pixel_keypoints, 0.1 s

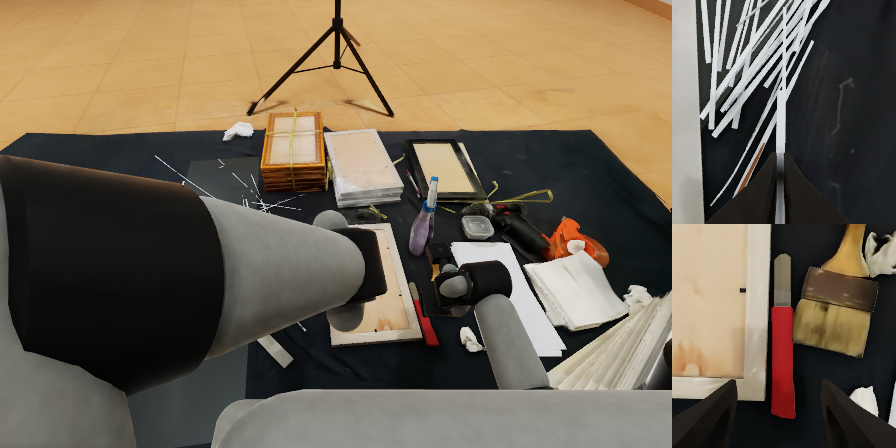R 216 172 734, -6 34 94, 99 -9 9, 52. L -143 176 808, -40 29 87, 74 -46 50, 4. Base. Camera 749, 1 -70 -71

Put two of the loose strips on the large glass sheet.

R618604500579618500613613500 L455588493444593493438599498 B500500500
